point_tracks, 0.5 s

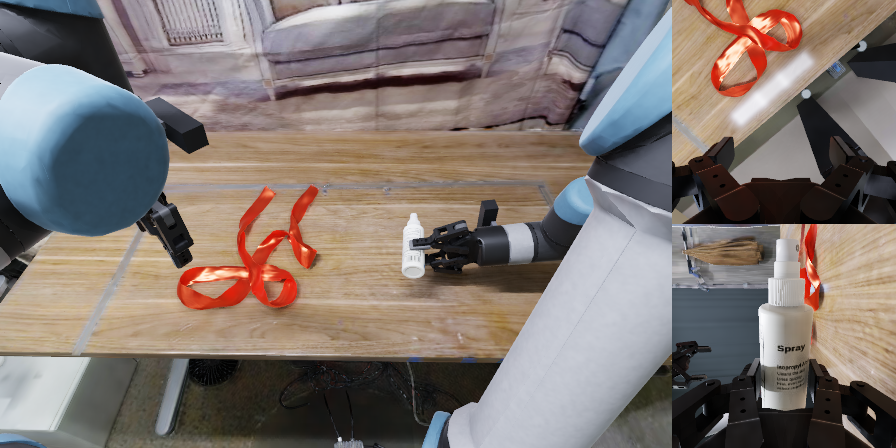R 159 55 683, -99 10 13, 16 68 71, 39. L -225 23 464, 0 69 72, 74 48 -46, 85. Camera 654, -1 -67 -74
0: (483.6, 246.7, 0.668)
1: (418.9, 242.8, 0.662)
2: (418.7, 261.8, 0.704)
10: (125.1, 167.2, 0.377)
11: (186.0, 263.0, 0.439)
12: (144.5, 222.2, 0.488)

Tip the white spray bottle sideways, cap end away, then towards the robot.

0: (443.5, 250.6, 0.662)
1: (378.6, 252.7, 0.669)
2: (379.3, 259.2, 0.683)
10: (125.1, 167.3, 0.377)
11: (186.0, 263.1, 0.439)
12: (144.4, 222.3, 0.488)
